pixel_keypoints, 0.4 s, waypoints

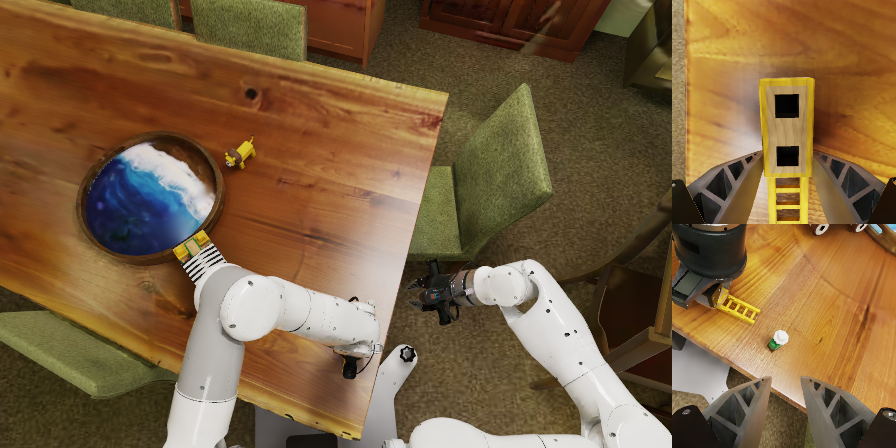R 176 172 1139, -58 20 79, -20 -97 10, 21. L 40 326 1238, 0 40 92, -99 -12 6, 31. Camera 1285, -1 -41 -91

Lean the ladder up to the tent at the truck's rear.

R608589442563613434561570437 L504658457507674459522671456
